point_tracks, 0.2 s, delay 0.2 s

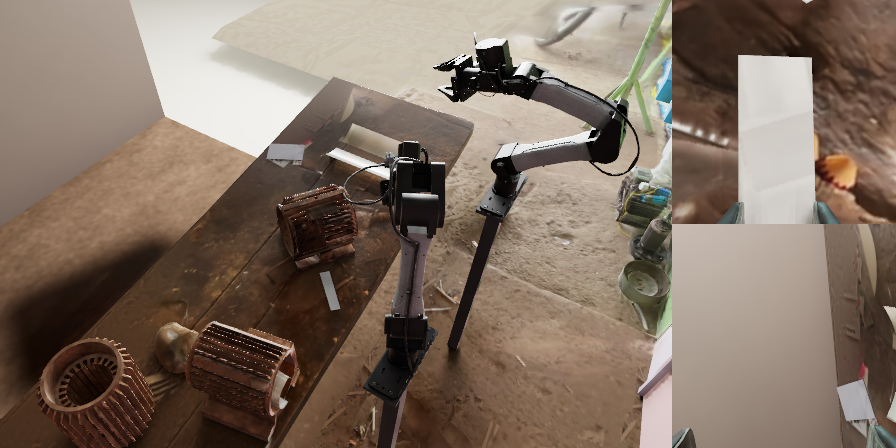R 285 -400 1431, -64 -26 72, 28 80 53, 59. L 162 -74 1465, -10 14 98, 99 -11 11, 24. Camera 1093, -1 -67 -75
0: (477.7, 79.9, 1.344)
1: (438.2, 63.2, 1.409)
2: (443.3, 90.9, 1.452)
10: (403.6, 188.2, 1.347)
11: (401.6, 196.5, 1.468)
12: (386.3, 198.1, 1.463)

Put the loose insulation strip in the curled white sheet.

0: (477.7, 79.9, 1.344)
1: (438.2, 63.1, 1.409)
2: (443.2, 91.0, 1.452)
10: (396.1, 150.8, 1.426)
11: (391.9, 159.6, 1.546)
12: (381.3, 161.1, 1.542)
